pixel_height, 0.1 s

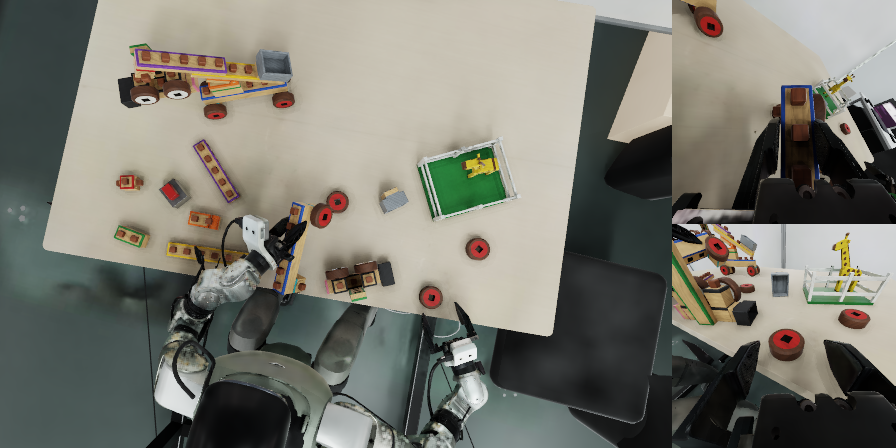R 234 898 -132, -31 22 92, 95 0 32, 71. L -77 813 63, 60 38 70, 75 -57 -34, 31. Camera 935, 0 100 7, 100 0 0

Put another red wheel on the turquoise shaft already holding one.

R439315024496502499501 L297222122500500500469
